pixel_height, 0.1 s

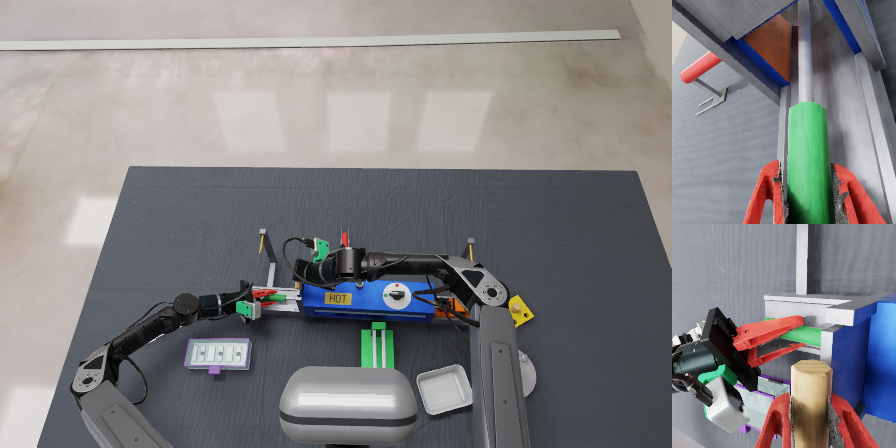R -115 1046 410, -53 82 21, 83 55 -4, 17. L -209 1179 413, 87 42 27, -4 60 -80, 18. Camera 1261, -2 88 48, 100 2 0

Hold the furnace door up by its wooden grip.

R301280215500500500483 L260295080502496504482
